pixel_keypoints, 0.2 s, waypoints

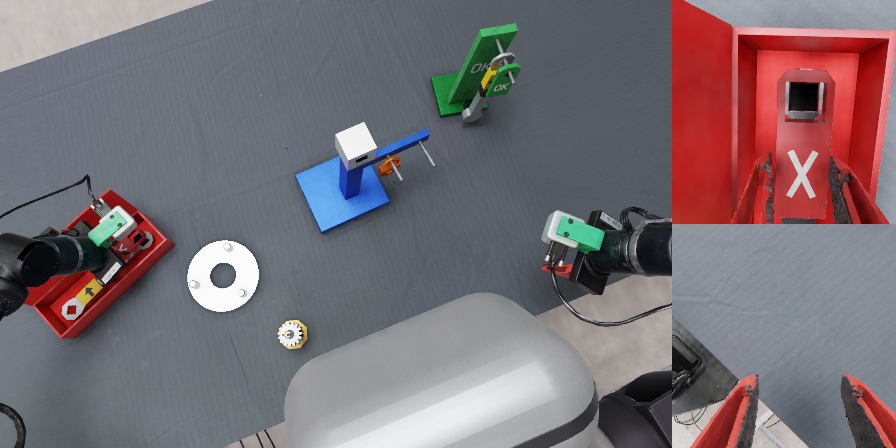R 332 47 722, -34 6 94, 40 -89 21, 40. L -399 49 868, 14 -1 99, 73 68 -9, 28. Camera 919, 0 -22 -97

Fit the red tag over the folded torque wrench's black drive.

R787546500709574499721518501 L244549513291547513283536510
